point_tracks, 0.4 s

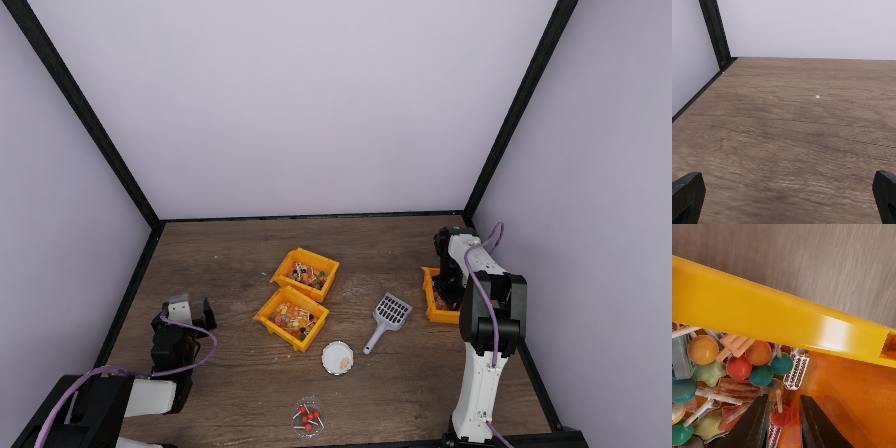R 329 238 899, 20 83 52, 23 47 -85, 15. L -393 217 838, -26 -55 79, 97 -15 21, 87. Camera 873, 1 -66 -75
0: (451.1, 276.1, 0.837)
1: (448.4, 303.3, 0.914)
2: (455.1, 311.9, 0.884)
10: (182.1, 344.2, 0.743)
11: (209.1, 301.6, 0.850)
12: (166.0, 309.9, 0.827)

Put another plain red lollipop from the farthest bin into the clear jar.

0: (449.3, 279.5, 0.849)
1: (446.7, 306.0, 0.927)
2: (453.5, 314.8, 0.896)
10: (182.1, 344.2, 0.743)
11: (209.1, 301.6, 0.850)
12: (165.9, 309.9, 0.826)
